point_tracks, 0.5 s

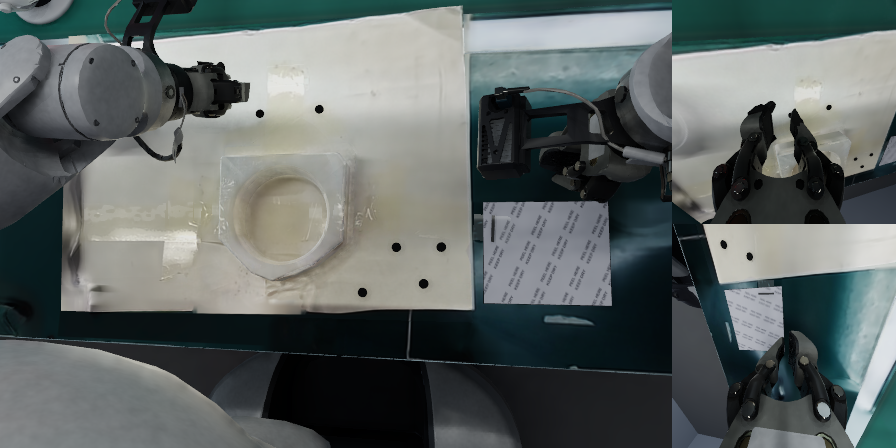R 222 -49 635, -16 25 95, 9 -96 27, 5. L -119 -154 754, 40 -19 89, 91 6 -40, 19. Camera 721, -20 -16 -97
0: (637.2, 124.6, 0.521)
1: (562.9, 185.8, 0.632)
2: (562.7, 161.6, 0.639)
10: (167.4, 92.2, 0.646)
11: (247.5, 90.7, 0.746)
12: (219.1, 91.4, 0.762)

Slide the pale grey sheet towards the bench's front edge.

0: (623.9, 141.0, 0.547)
1: (556.4, 198.8, 0.658)
2: (555.6, 175.9, 0.665)
10: (167.7, 92.9, 0.647)
11: (247.5, 91.4, 0.747)
12: (219.7, 92.0, 0.762)
